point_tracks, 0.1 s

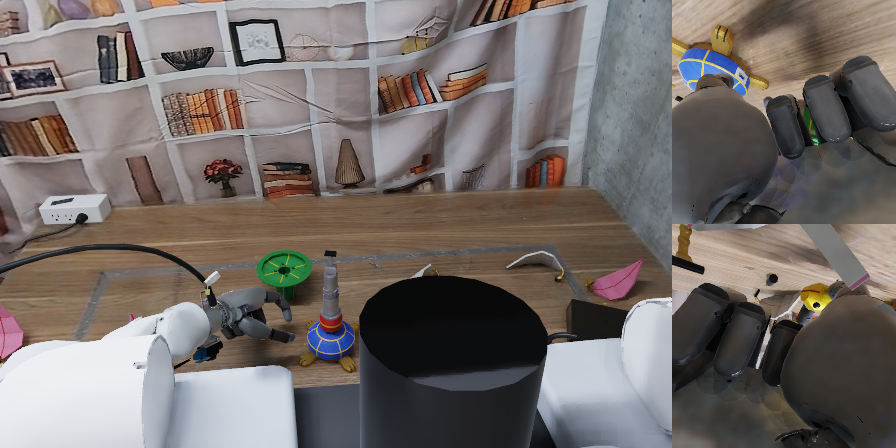R 211 219 1009, -47 37 80, -10 88 -47, 22, tips -31 -156 226, -28 -186 226, -7 -148 128, 12 -151 122, 32 -151 116. L -91 194 1014, 59 64 50, -21 -47 86, 43, tips -45 142 233, -45 195 233, -12 147 136, 10 150 133, 29 151 125. Camera 813, 0 -81 -59
0: (496.5, 329.2, 0.913)
1: (450.5, 332.2, 1.018)
2: (450.3, 354.5, 0.999)
3: (-0.031, -0.156, 0.226)
4: (-0.028, -0.186, 0.226)
5: (-0.007, -0.148, 0.128)
6: (0.012, -0.151, 0.122)
7: (0.032, -0.151, 0.116)
10: (243.2, 291.2, 0.954)
11: (284.6, 318.1, 1.041)
12: (289.1, 339.9, 0.987)
13: (-0.045, 0.142, 0.233)
14: (-0.045, 0.195, 0.233)
15: (-0.012, 0.147, 0.136)
16: (0.010, 0.150, 0.133)
17: (0.029, 0.151, 0.125)

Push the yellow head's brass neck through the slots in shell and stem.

0: (487.1, 332.0, 0.920)
1: (442.6, 340.0, 1.022)
2: (442.4, 350.6, 1.012)
4: (-0.028, -0.185, 0.226)
10: (250.7, 294.6, 0.960)
11: (290.2, 321.2, 1.048)
12: (295.2, 344.2, 0.991)
13: (-0.044, 0.143, 0.232)
14: (-0.044, 0.194, 0.232)
